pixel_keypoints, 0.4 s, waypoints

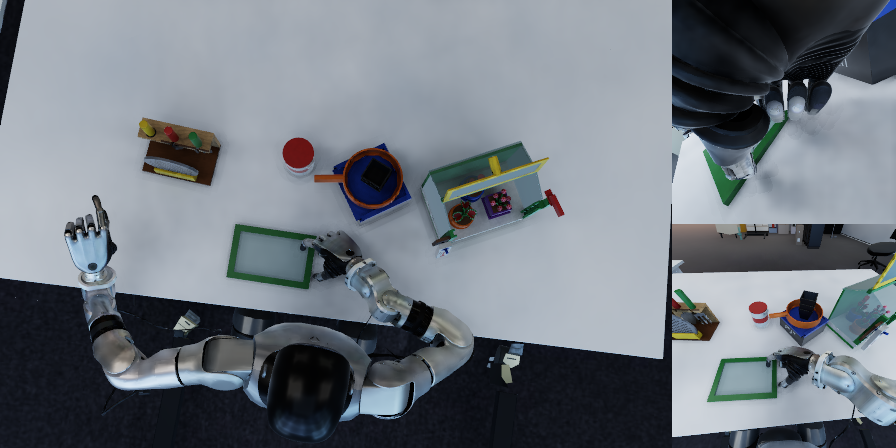R -48 76 1452, -54 37 76, 41 90 -15, 51, tips -16 -65 136, -16 -129 133, 0 -81 80, 14 -82 76, 29 -85 72. L -445 -30 1342, -9 -91 39, 10 -40 -91, 53, tips -11 59 137, -13 126 133, -1 80 80, 14 84 74, 31 84 74. Camera 1461, 0 -15 -99

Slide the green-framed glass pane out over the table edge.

R535535506495548506508591504t500500500 L260567500259465502267487498t500501500i500500500r500500500
